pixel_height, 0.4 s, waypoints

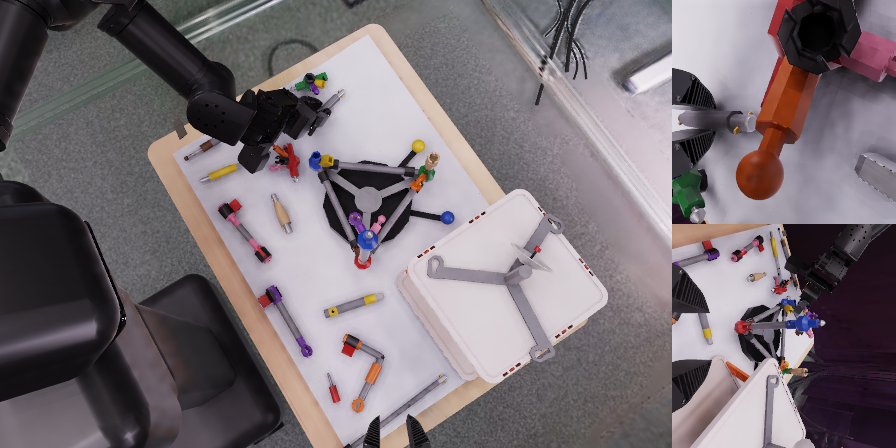R 81 830 -80, -3 46 89, 100 0 3, 38. L -33 1083 527, 44 77 46, -71 -1 70, 16. Camera 1102, 0 97 25, 100 0 0

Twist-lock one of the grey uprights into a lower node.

R394425273500500500501 L317104057500500500485
